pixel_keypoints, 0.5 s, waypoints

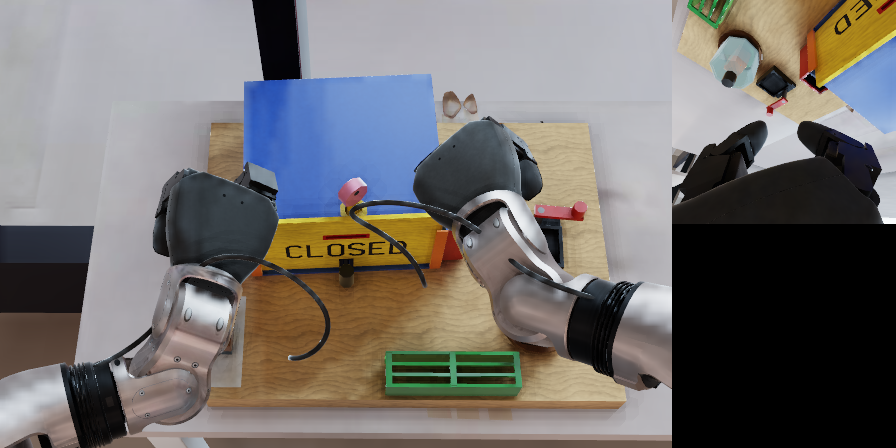R 137 -21 795, 42 14 89, -66 -63 41, 28, tips -12 58 127, -12 95 124, -47 34 57. L -102 0 795, -9 6 99, 51 -85 10, 32, tips 26 56 121, 29 96 126, 51 33 44. Camera 892, -1 -45 -89

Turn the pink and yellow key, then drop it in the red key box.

R528389514604457508567398511t500502500i500499500 L155542486273516468262617468t500501500i500500500m500500500
